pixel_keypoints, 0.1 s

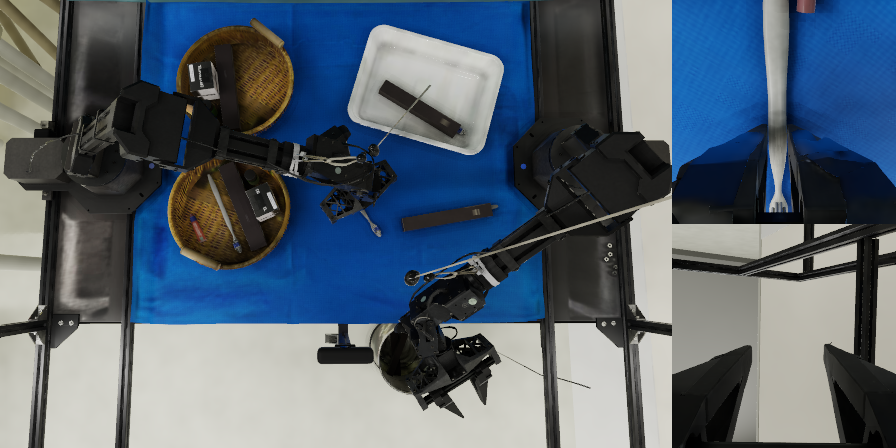R 227 304 788, 44 81 39, 86 -50 7, 38. L 41 -49 959, 0 12 99, 82 -56 6, 9. Camera 958, 1 -12 -99

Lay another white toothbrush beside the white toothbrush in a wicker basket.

R608692500617780500647751500 L522448500524461500516469500
